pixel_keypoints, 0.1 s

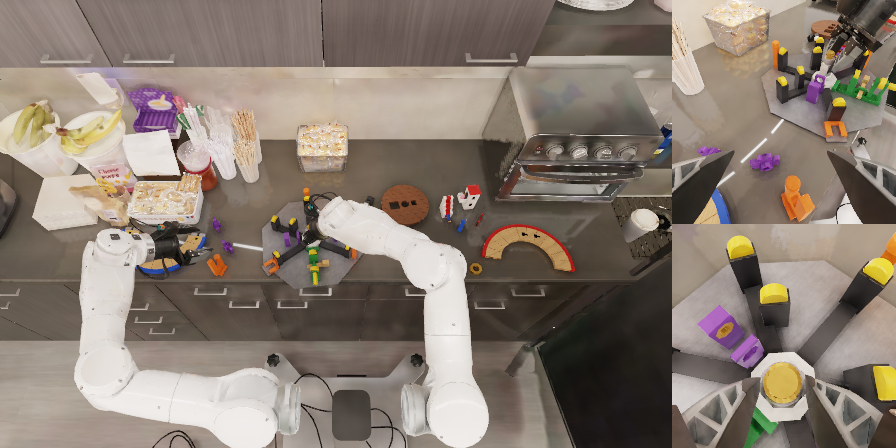R -82 27 1348, -37 17 91, 66 -64 38, 30. L -387 46 1209, 62 -10 77, 61 68 -41, 77. Camera 1234, -1 -51 -86

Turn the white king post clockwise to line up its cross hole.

R486504499473515504477510496 L330532500377543498359505501
